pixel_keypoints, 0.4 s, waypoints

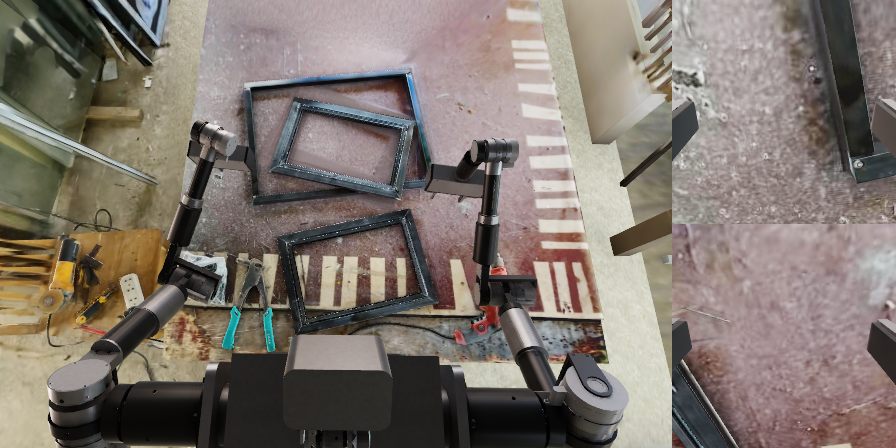R 316 -76 1195, 2 29 96, 99 13 -6, 72. L -296 -157 1215, 2 17 99, 99 11 -4, 72. Camera 1193, 1 -32 -95

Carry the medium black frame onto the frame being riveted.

R582381544563403541589411540 L431355548452376543428368545
